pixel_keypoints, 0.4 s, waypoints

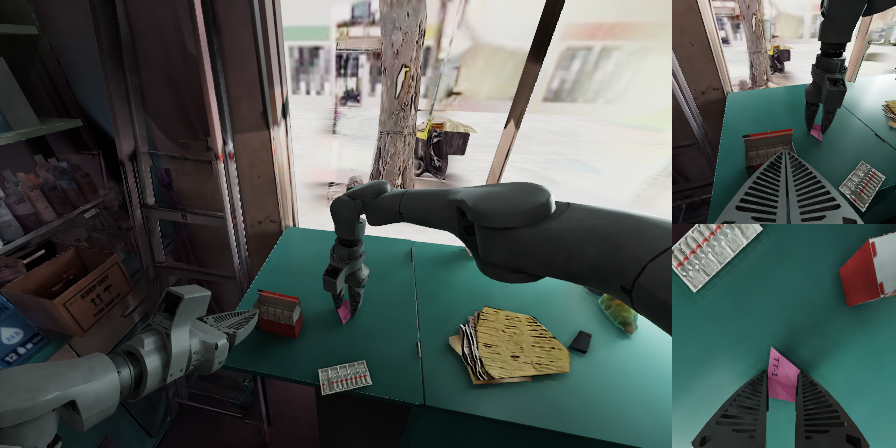R 29 243 779, -1 85 53, -87 -27 42, 38. L -171 190 559, 37 3 93, 90 23 -37, 0. Base. Camera 644, 0 -84 -54

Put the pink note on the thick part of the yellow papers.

R512566462519619468503609465 L371668501422640501414635501 B500500500
